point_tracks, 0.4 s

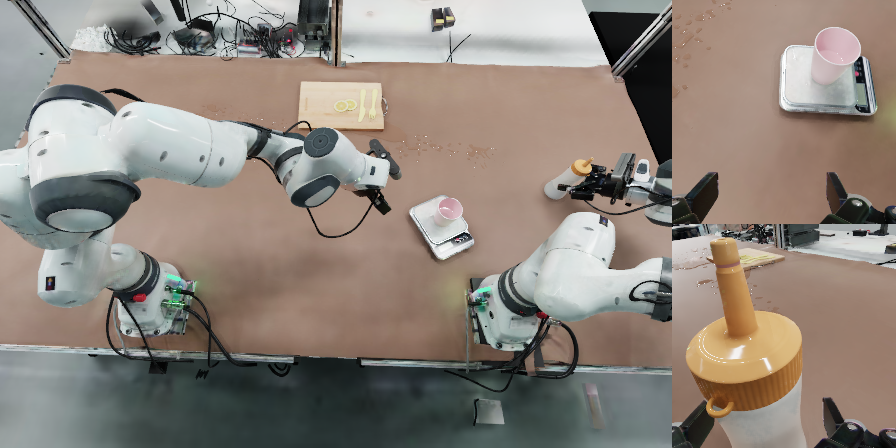R 770 -157 1129, -70 -27 66, 62 -69 37, 85. L 123 -76 949, 44 23 87, 46 77 -44, 85. Camera 1026, 2 -41 -91
0: (606.2, 184.7, 1.050)
1: (556.8, 188.0, 1.110)
2: (568.1, 168.1, 1.149)
10: (363.7, 183.4, 0.845)
11: (388.8, 211.4, 0.926)
12: (369.7, 184.4, 0.972)

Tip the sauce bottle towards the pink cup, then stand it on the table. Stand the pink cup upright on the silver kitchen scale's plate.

0: (605.6, 182.4, 1.050)
1: (556.1, 184.1, 1.111)
2: (568.8, 163.9, 1.145)
10: (363.7, 183.4, 0.845)
11: (388.8, 211.3, 0.926)
12: (369.7, 184.4, 0.972)
